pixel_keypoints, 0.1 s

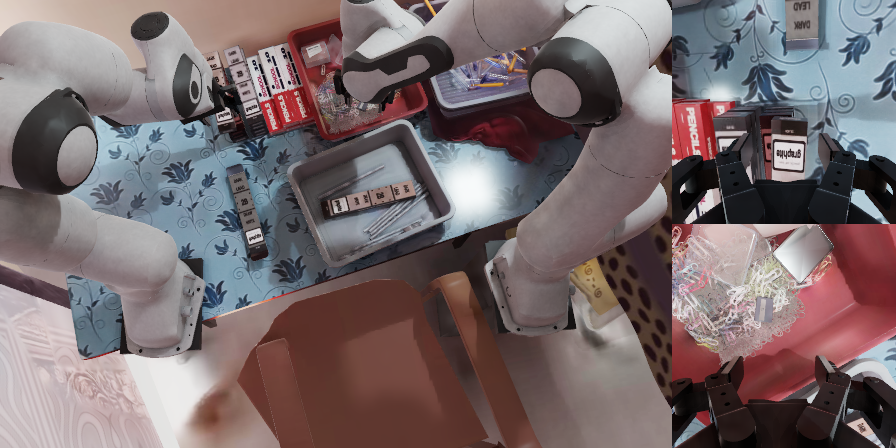R 68 -276 1240, 6 40 92, 96 21 -16, 64. L -262 -246 1222, 16 28 95, -95 31 7, 58. Camera 1201, -1 -31 -95

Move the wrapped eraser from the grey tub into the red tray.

R540292474523339475557345478 L364298500368348500402329500
